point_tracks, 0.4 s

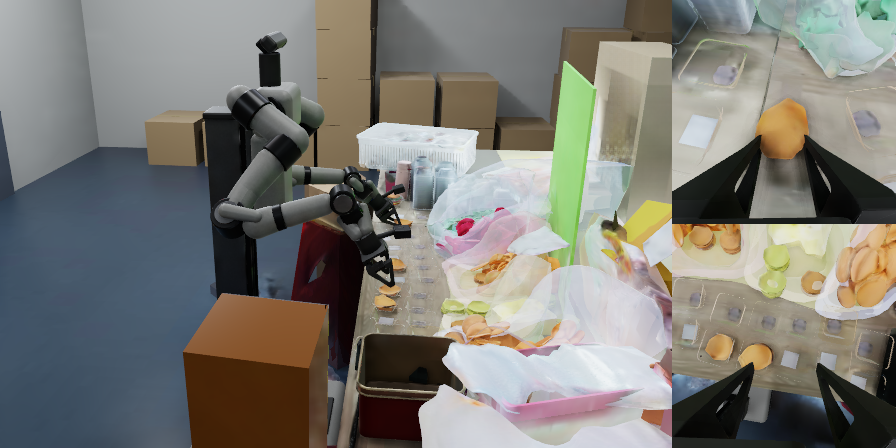R 136 135 1696, 50 81 31, 4 34 -94, 78. L 225 -7 2400, 70 66 27, 4 34 -94, 48. Base. Camera 833, 0 -94 -34
0: (366.0, 239.0, 1.658)
1: (386.6, 268.6, 1.742)
2: (391.0, 284.3, 1.649)
10: (375.3, 199.9, 2.369)
11: (398.9, 225.3, 2.368)
12: (396.6, 219.0, 2.433)
base: (0.000, 0.000, 0.000)

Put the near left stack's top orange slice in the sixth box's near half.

0: (366.0, 238.9, 1.658)
1: (386.5, 268.6, 1.742)
2: (391.0, 284.3, 1.649)
10: (375.7, 199.6, 2.368)
11: (399.4, 224.8, 2.368)
12: (397.2, 218.7, 2.431)
